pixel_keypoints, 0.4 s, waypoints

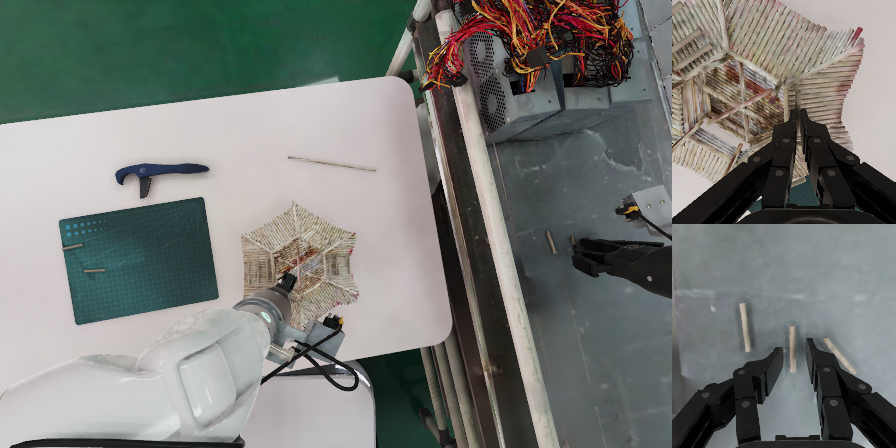R 420 40 688, -12 -13 98, 96 -26 9, 20. L -91 132 715, 3 4 100, -45 89 -3, 3. Camera 865, 7 -7 -100

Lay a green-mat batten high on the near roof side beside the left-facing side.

R799559514731539512749532511 L438625510447616508452603508
